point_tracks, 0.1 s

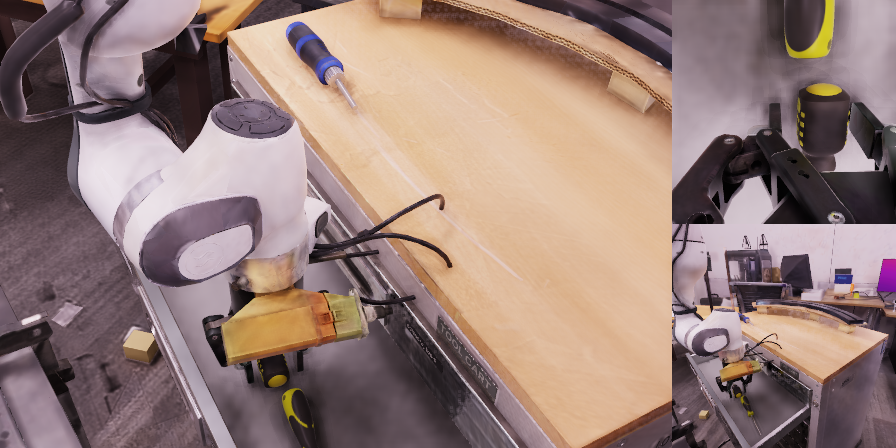R -71 161 904, 0 74 68, -96 20 -22, 54. Camera 539, 0 -73 -68
0: (267.3, 294.6, 0.823)
1: (305.0, 358.5, 0.912)
2: (241.6, 374.1, 0.896)

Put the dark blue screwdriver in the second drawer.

0: (266.3, 292.7, 0.821)
1: (304.2, 356.9, 0.910)
2: (241.1, 372.5, 0.894)
